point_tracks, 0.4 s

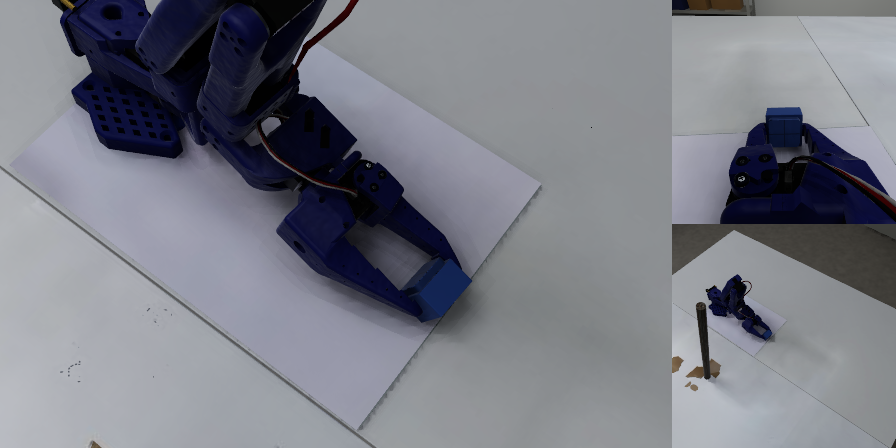R 55 35 553, 70 71 -1, -67 65 -36, 30. Camera 531, 0 -45 -89
0: (289.7, 142.0, 0.554)
1: (451.5, 254.0, 0.562)
2: (399.8, 309.1, 0.544)

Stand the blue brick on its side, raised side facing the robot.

0: (284.4, 148.4, 0.551)
1: (458.4, 251.4, 0.562)
2: (375.4, 334.5, 0.536)
